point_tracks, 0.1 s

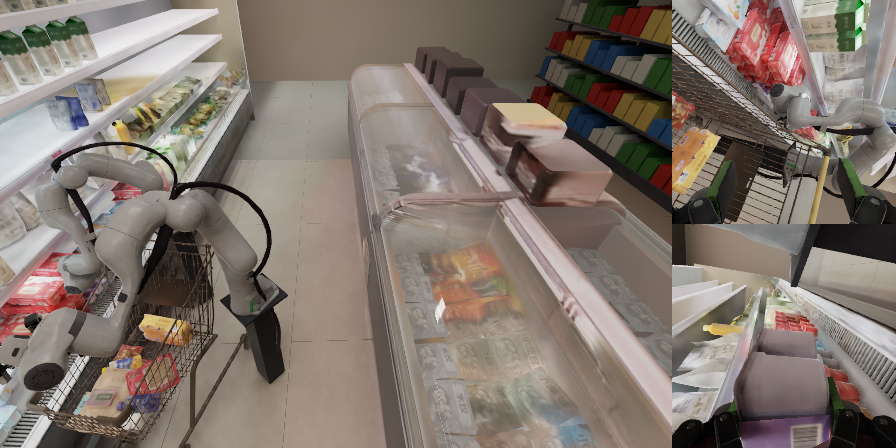R -1179 116 1771, 2 -54 84, 20 83 52, 66. L -876 322 995, -66 -6 75, -30 -90 -33, 88. Camera 1426, 0 -78 -62
0: (102.8, 259.6, 1.670)
1: (112.1, 239.2, 1.748)
2: (120.8, 251.8, 1.793)
10: (45.7, 343.7, 0.905)
11: (35.2, 316.3, 0.978)
12: (56.2, 344.4, 1.013)

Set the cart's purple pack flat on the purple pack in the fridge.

0: (106.0, 265.0, 1.700)
1: (113.9, 245.1, 1.778)
2: (120.7, 255.9, 1.820)
10: (45.7, 343.7, 0.905)
11: (35.3, 316.2, 0.978)
12: (56.2, 344.3, 1.013)
